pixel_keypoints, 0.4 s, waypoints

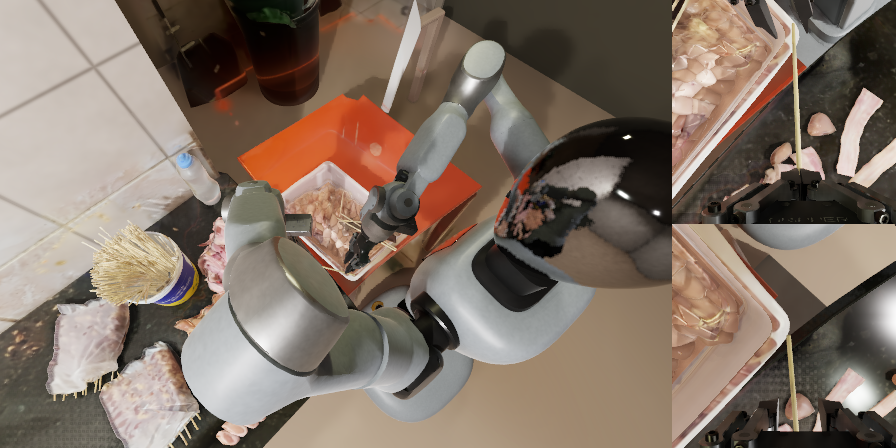R 31 121 901, -34 58 74, 5 80 -60, 30. L -105 95 841, 14 41 90, -4 91 -41, 2. Camera 1003, 0 -40 -92

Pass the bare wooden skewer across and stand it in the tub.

R528529498510549501511576495 L398506389409541405409533402
